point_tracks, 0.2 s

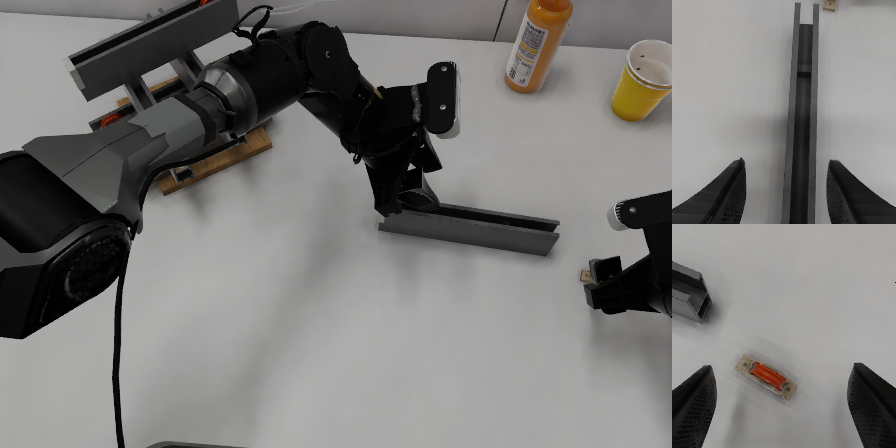R 309 39 668, 2 -16 99, 97 -23 -6, 68. L 100 -45 697, 60 44 67, -11 87 -48, 42. Camera 687, 0 -47 -88
0: (695.1, 292.1, 0.549)
1: (591.6, 271.4, 0.670)
2: (676.2, 252.2, 0.665)
10: (365.5, 121.6, 0.616)
11: (426.9, 206.7, 0.682)
12: (429.1, 158.8, 0.711)

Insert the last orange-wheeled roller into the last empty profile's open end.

0: (705.5, 279.4, 0.543)
1: (597.1, 270.9, 0.664)
2: (680.1, 243.6, 0.661)
10: (389.9, 130.4, 0.621)
11: (445.9, 218.3, 0.684)
12: (450.0, 170.9, 0.714)
